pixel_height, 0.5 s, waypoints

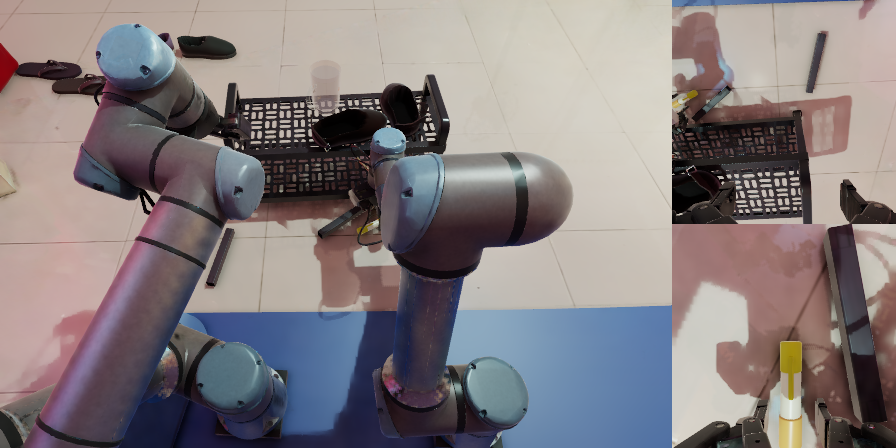R 117 961 665, 1 100 0, -47 1 88, 43. L -224 550 566, 3 88 48, -100 1 4, 87. Camera 985, 0 83 56, 100 0 0

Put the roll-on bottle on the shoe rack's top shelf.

R377222017500501500501 L217139435500500500501
